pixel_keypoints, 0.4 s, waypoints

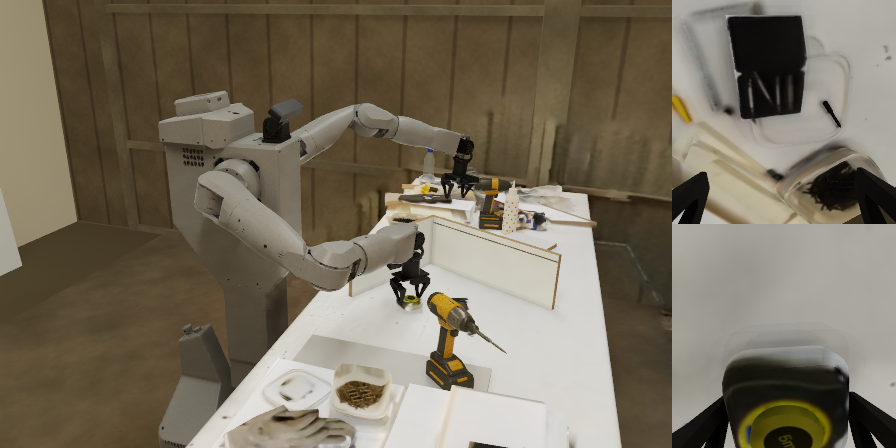R 237 241 1907, 0 94 34, 87 -17 46, 71. L 500 -119 2480, -11 95 28, -86 5 -50, 89. Base. Camera 920, 0 -94 -34

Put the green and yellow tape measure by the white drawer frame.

R574564503563619504583610501 L623416500608458500628457500 B500500499
